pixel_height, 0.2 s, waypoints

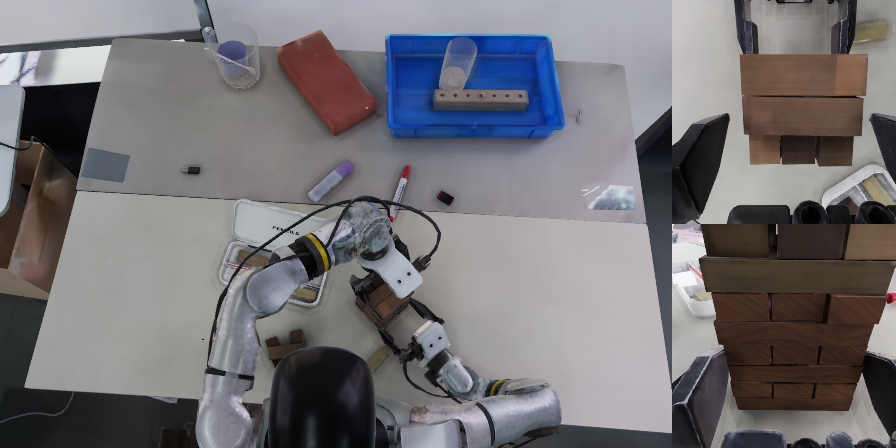R 103 1050 241, -63 15 76, 77 1 64, 70. L 81 962 269, 23 93 -29, -77 -1 -64, 80. Camera 1086, 0 93 37, 100 0 0

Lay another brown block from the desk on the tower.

R394314035500500500487 L373285146501507500501
